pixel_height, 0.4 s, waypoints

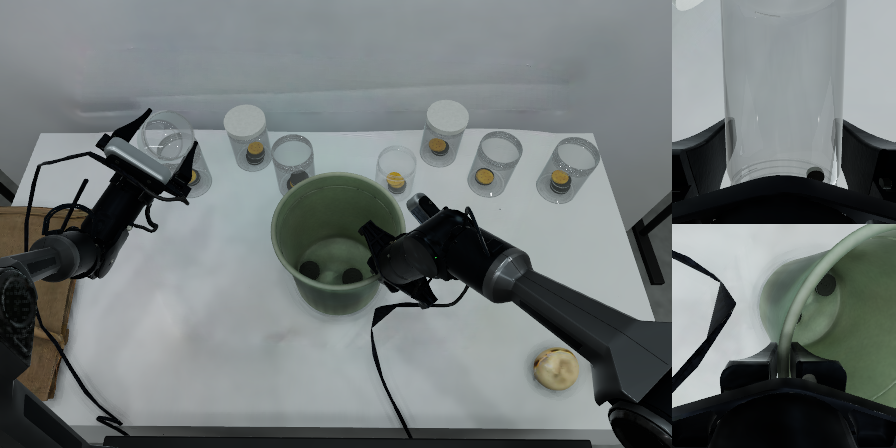R 61 675 296, -22 94 25, -63 -33 70, 10. L -275 581 496, 36 -3 93, -73 -63 26, 75. Camera 864, -1 87 49, 100 2 0

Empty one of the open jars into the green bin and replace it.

R382272189500500500490 L136131260491478484459
